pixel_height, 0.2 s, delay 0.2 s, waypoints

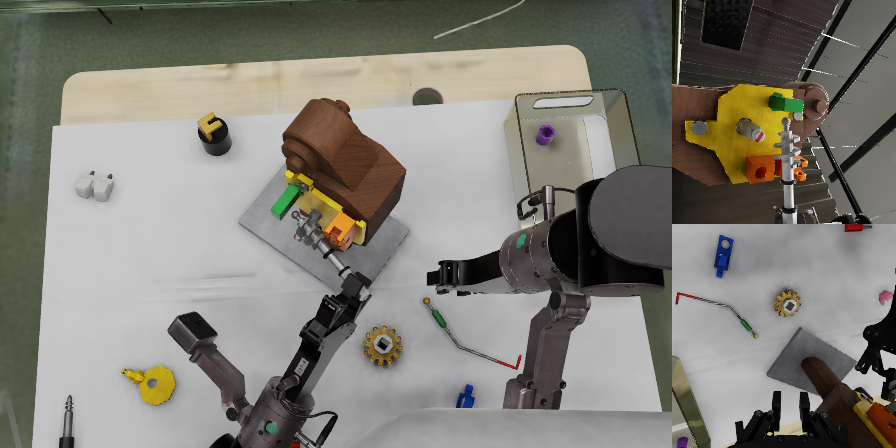R 126 749 186, -32 94 9, -95 -32 0, 17. L 19 732 180, 48 -48 73, -39 -86 -31, 13. Camera 964, 0 95 32, 100 0 0

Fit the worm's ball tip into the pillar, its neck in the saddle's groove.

R456286215500500500501 L355280232500500500487
